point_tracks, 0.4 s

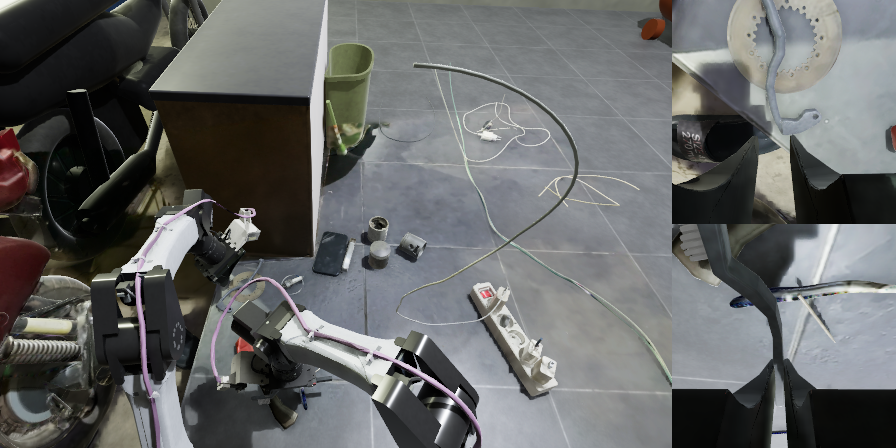R -58 324 726, -4 68 74, -14 -73 66, 5. L -281 134 870, 22 47 86, 71 53 -47, 22. Camera 821, 3 -68 -74
0: (306.4, 357.9, 0.638)
1: (308.5, 387.2, 0.718)
2: (307.4, 374.5, 0.735)
10: (195.5, 259.8, 0.767)
11: (227.4, 283.3, 0.860)
12: (218.0, 273.1, 0.879)

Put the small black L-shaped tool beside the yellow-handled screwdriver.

0: (315.3, 358.5, 0.639)
1: (316.5, 387.0, 0.720)
2: (316.4, 377.0, 0.734)
10: (195.4, 259.8, 0.767)
11: (227.3, 283.4, 0.860)
12: (217.9, 273.2, 0.879)
